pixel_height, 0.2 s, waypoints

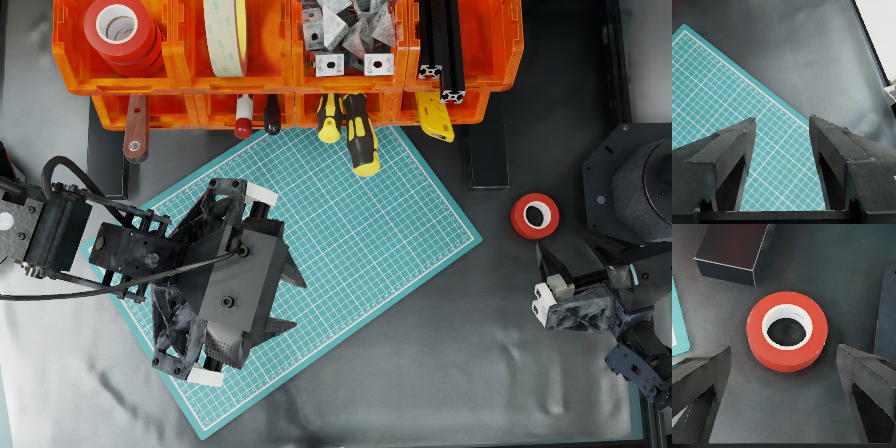R 314 721 105, -21 59 78, 96 0 26, 56. L -22 518 26, 67 72 -18, -26 1 -96, 28. Camera 800, 4 98 18, 100 -4 0

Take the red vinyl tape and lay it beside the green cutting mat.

done
